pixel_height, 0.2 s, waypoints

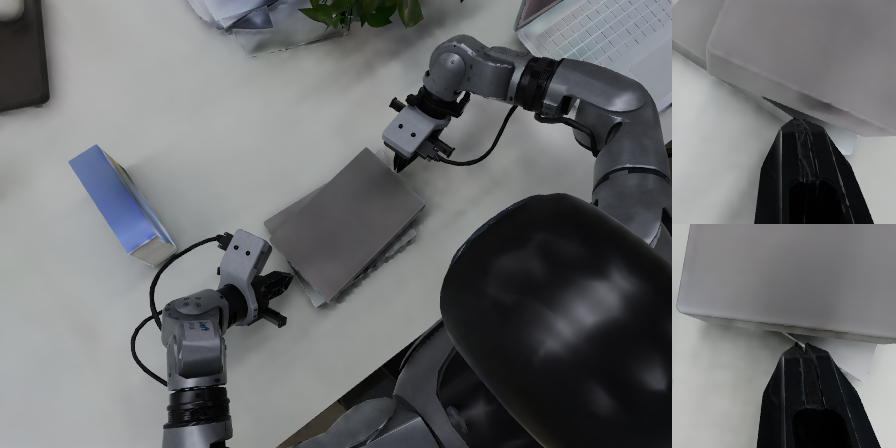R 93 725 276, -33 82 -48, -79 3 61, 0. L -72 728 107, 56 72 41, 81 -39 -43, 0. Camera 771, 0 97 25, 100 0 0

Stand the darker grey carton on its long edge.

R396171041501498499500 L293274039500500500500
